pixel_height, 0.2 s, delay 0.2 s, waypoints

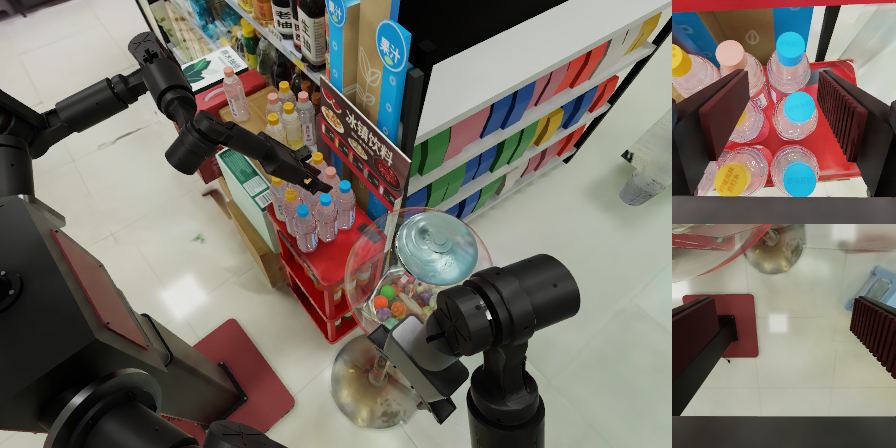R 102 686 106, -1 100 2, 64 2 -77, 86. L -45 780 587, 49 83 29, 51 0 -86, 49. Camera 1038, -1 86 51, 100 1 0

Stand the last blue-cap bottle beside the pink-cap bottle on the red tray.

L301178293500500500501
